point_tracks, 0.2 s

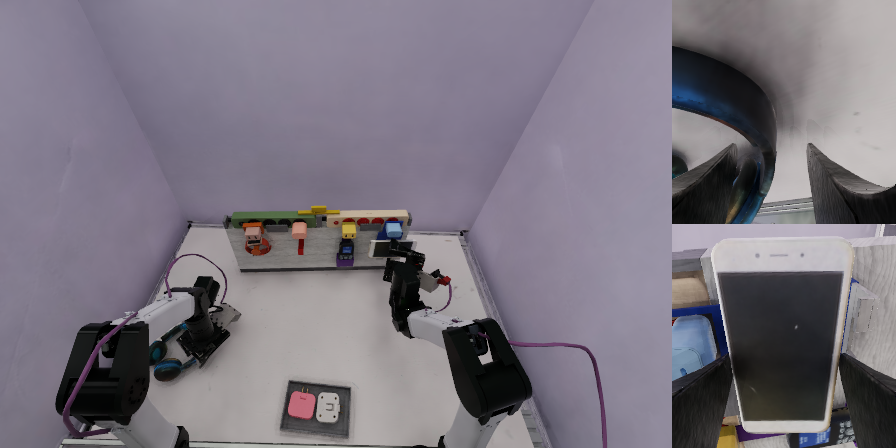R 180 84 893, 25 -58 77, -5 79 61, 72. L -393 375 810, -13 74 66, 82 45 -34, 48. Camera 880, 3 -69 -72
0: (389.4, 279.2, 0.800)
1: (396.3, 239.9, 0.864)
2: (391.2, 261.6, 0.921)
10: (188.3, 336.2, 0.731)
11: (205.3, 364.1, 0.799)
12: (189.4, 349.3, 0.822)

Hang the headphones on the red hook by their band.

0: (389.4, 279.3, 0.800)
1: (395.1, 244.9, 0.877)
2: (392.2, 257.1, 0.908)
10: (189.6, 336.1, 0.736)
11: (206.2, 363.9, 0.803)
12: (190.5, 349.3, 0.826)
